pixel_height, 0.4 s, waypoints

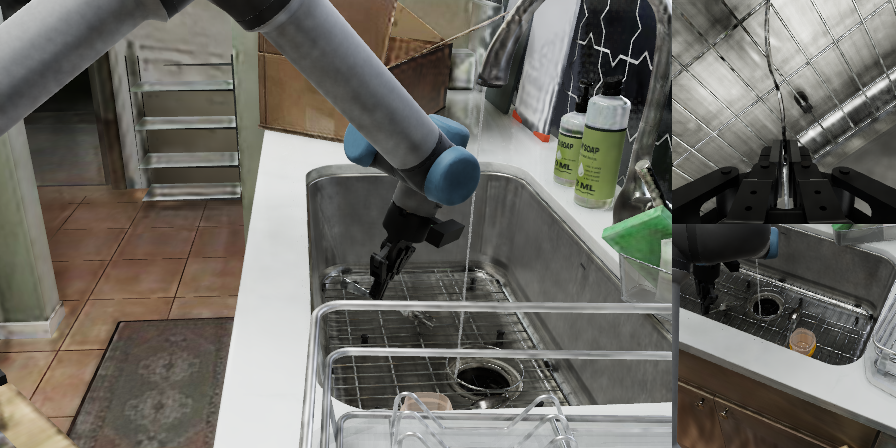R 73 542 965, -34 94 -3, -51 -21 -83, 4. Camera 648, 0 40 92, 100 0 0

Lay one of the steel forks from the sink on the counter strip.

R335186274533552498496
